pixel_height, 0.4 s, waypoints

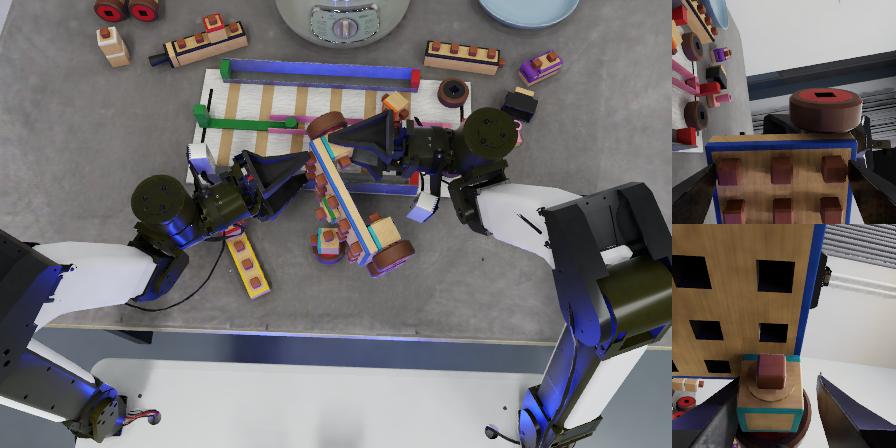R -5 594 332, -100 -7 2, 7 -98 -17, 42. L -49 632 315, 89 -1 45, 5 -99 -13, 77. Camera 795, -1 94 35, 100 1 0

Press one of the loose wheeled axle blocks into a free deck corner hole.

R345146195496501499501 L302170164500500500458
